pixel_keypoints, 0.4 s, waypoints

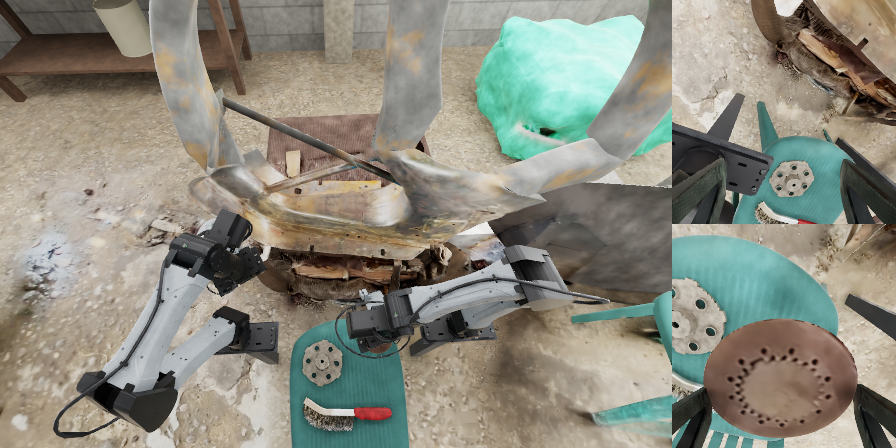R 112 301 780, -7 52 85, 94 -24 22, 93. L -226 131 738, 7 33 94, 86 -50 11, 74. Camera 1379, 0 -52 -86

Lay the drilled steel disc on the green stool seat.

R544691576528709573549689561 L393563500427563499397589501
